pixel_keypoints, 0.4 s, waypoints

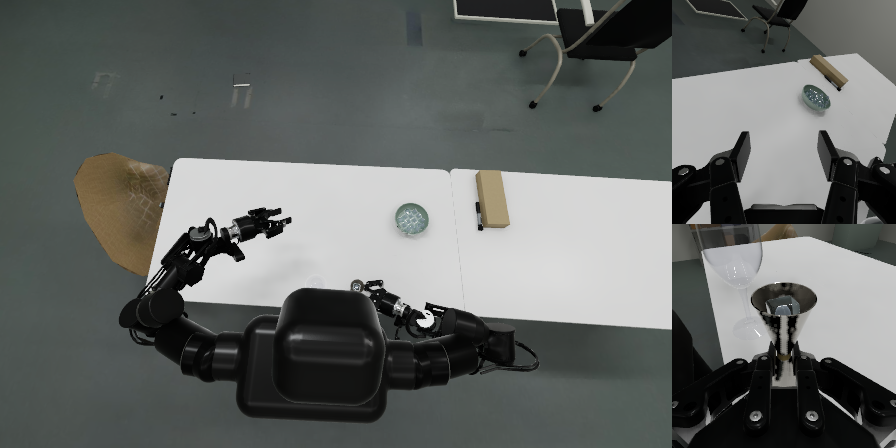R 69 233 1134, -82 -28 49, 47 -82 32, 20. L -169 -28 1035, 80 -31 52, 60 48 -64, 63. Camera 1212, 2 -34 -94

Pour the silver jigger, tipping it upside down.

R543589472511577473513570467 L415504500456497497442478503
